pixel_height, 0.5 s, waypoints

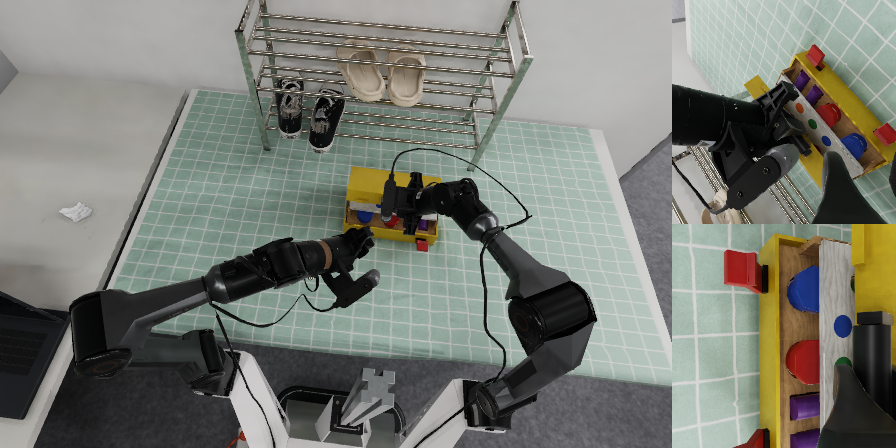R 165 752 488, -30 84 45, 12 -43 89, 18. L 66 654 326, 59 66 46, -65 73 -21, 32. Camera 910, 2 87 50, 100 -3 0

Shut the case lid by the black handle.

R392229093480500503482 L362248255500500500500
